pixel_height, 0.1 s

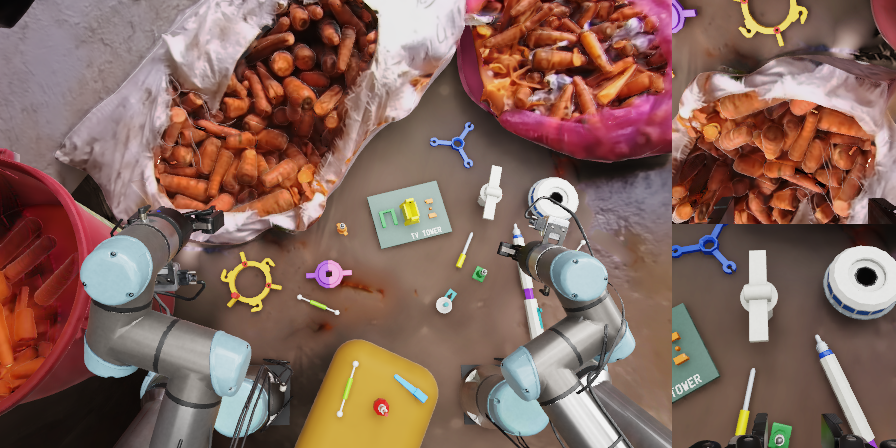R 409 1043 191, 6 95 30, 96 3 -28, 40. L -269 841 230, 0 87 50, -100 0 -1, 88. Camera 1265, 0 97 24, 100 0 0

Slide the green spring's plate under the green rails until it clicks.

R495268121489517502494
